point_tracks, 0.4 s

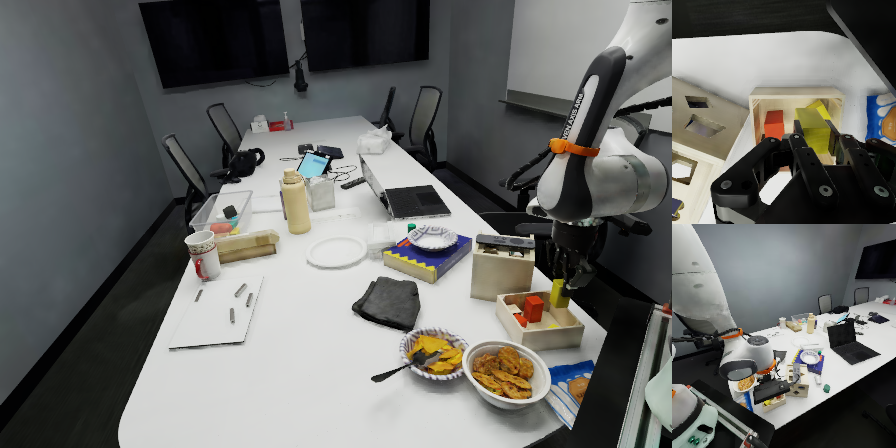R 495 138 775, 11 90 42, -1 42 -91, 28. Camera 630, -10 -90 -43
0: (572.6, 238.8, 0.725)
1: (557.2, 281.2, 0.797)
2: (569.9, 294.2, 0.753)

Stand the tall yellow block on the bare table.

0: (547.2, 237.1, 0.724)
1: (537.0, 283.3, 0.783)
2: (541.6, 288.8, 0.765)
